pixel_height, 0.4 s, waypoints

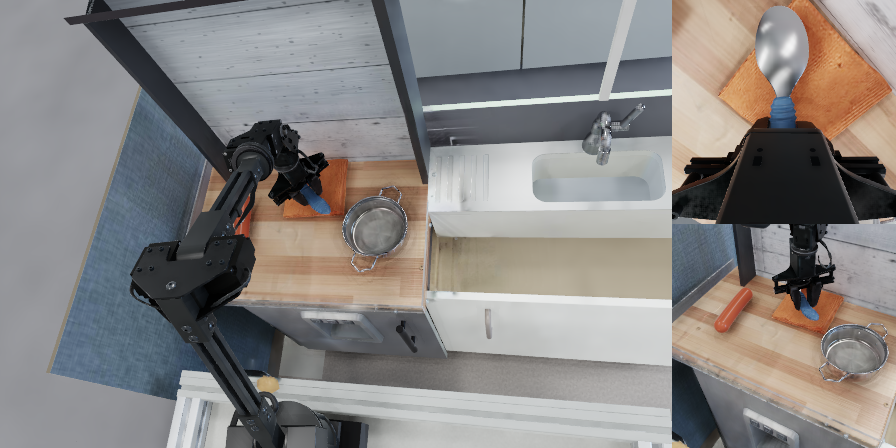R -240 688 392, 1 100 0, 80 0 59, 20. Camera 733, -25 87 42, 96 27 0

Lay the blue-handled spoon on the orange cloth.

R317188036500484500485
